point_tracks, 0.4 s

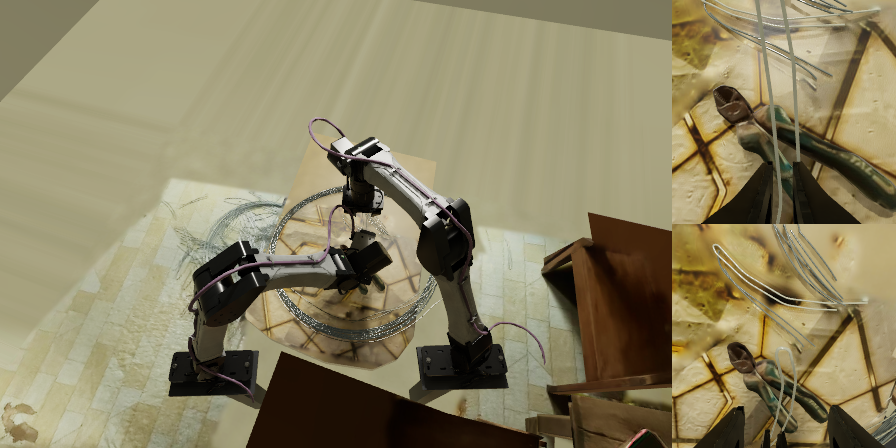R 75 -30 975, 9 45 89, 99 5 -12, 41. L 58 103 994, 15 -8 98, 95 28 -13, 10. Camera 983, -2 -52 -85
0: (362.6, 189.0, 0.868)
1: (352.5, 212.3, 0.978)
2: (375.0, 213.2, 0.971)
10: (352.4, 270.8, 0.876)
11: (362.4, 263.2, 0.992)
12: (351.9, 260.1, 0.996)

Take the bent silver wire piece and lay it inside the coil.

0: (362.7, 195.6, 0.887)
1: (354.0, 217.5, 0.998)
2: (373.7, 218.4, 0.991)
10: (352.4, 270.8, 0.876)
11: (360.6, 262.7, 0.993)
12: (353.6, 260.6, 0.996)
